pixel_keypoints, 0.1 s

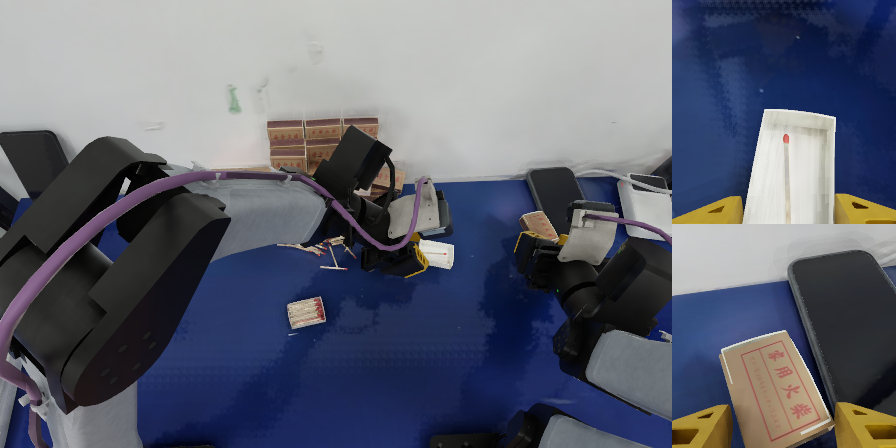R 312 23 622, 7 -52 85, 99 10 -2, 41. L 123 37 612, 78 35 52, -5 86 -51, 33. Camera 604, 2 -46 -89

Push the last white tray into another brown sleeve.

R734603495688513489725520488 L496490457566550466564506458
